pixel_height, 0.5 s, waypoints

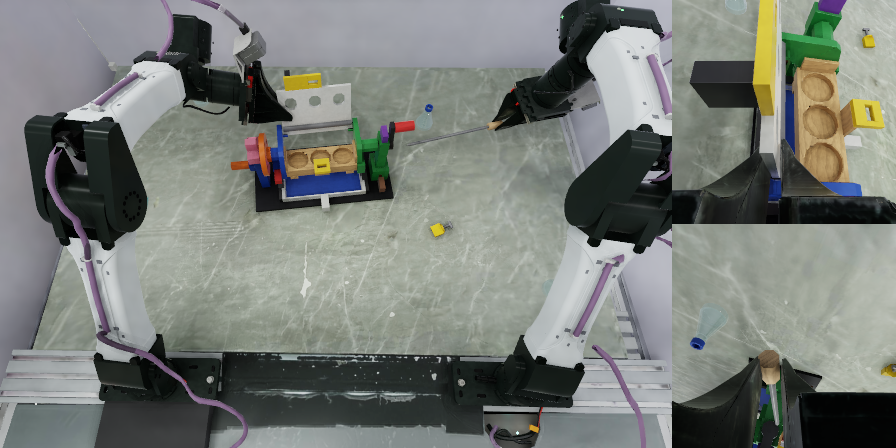R 331 595 475, -8 98 19, 23 20 -95, 14. L -94 573 478, 97 26 5, 12 -24 -96, 6. Camera 720, 0 92 39, 100 0 0

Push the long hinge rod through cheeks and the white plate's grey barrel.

R479114116502512508486 L288113148500500500494
